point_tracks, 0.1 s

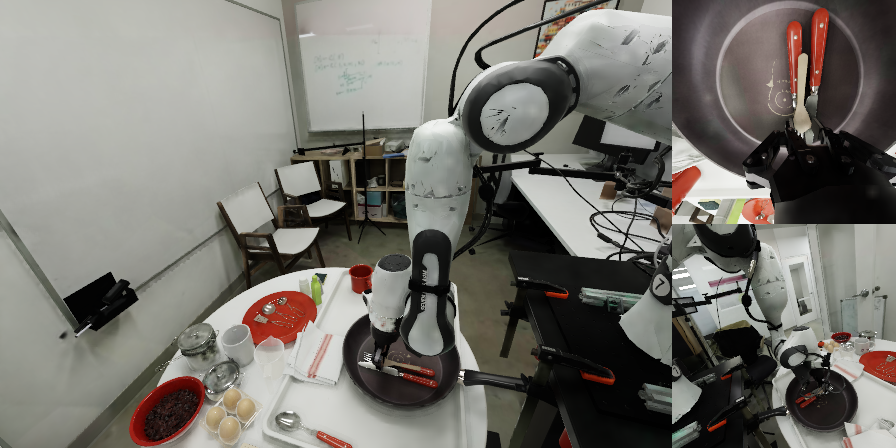R 125 377 766, 1 87 49, -43 45 -78, 36. Camera 712, -8 -90 -44
0: (384.2, 330.5, 0.707)
1: (384.1, 351.7, 0.788)
2: (378.0, 368.6, 0.744)

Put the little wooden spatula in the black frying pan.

0: (380.6, 330.0, 0.704)
1: (377.1, 356.8, 0.770)
2: (375.1, 362.9, 0.754)
